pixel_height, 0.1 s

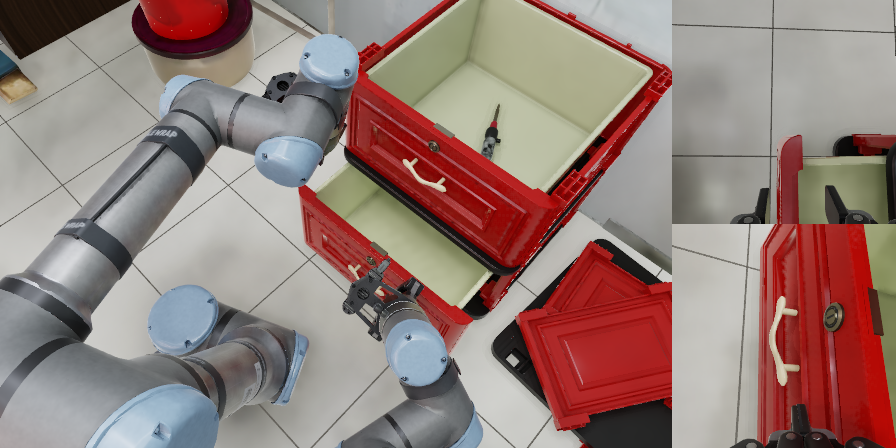R 103 916 375, 0 81 58, 62 -45 64, 0. L -48 772 575, -13 97 18, 68 -5 73, 42. Camera 1119, 0 86 51, 100 0 0

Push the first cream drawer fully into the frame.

R398294195504502492500 L310167347500500500501
